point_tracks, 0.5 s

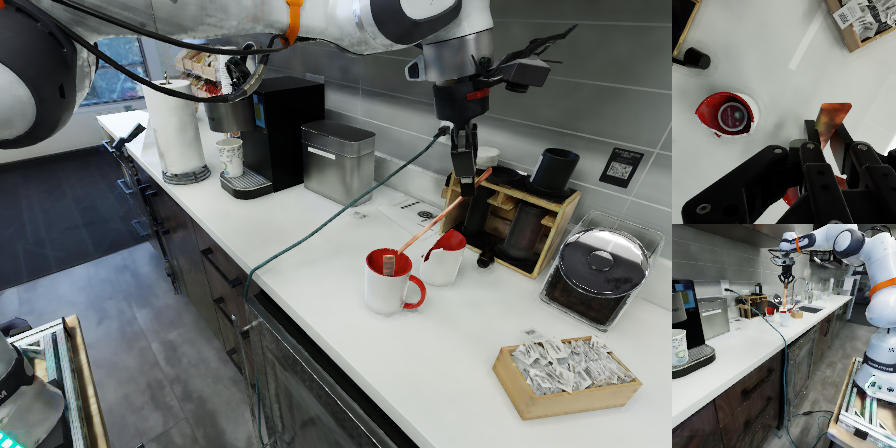R 212 -61 542, 24 86 44, -37 50 -78, 16. Camera 527, 1 -84 -54
0: (462.2, 110.5, 0.489)
1: (468.8, 181.6, 0.556)
2: (467.5, 190.9, 0.528)

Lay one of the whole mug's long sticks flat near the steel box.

0: (430.8, 105.8, 0.505)
1: (435.7, 176.9, 0.571)
2: (432.4, 182.0, 0.556)
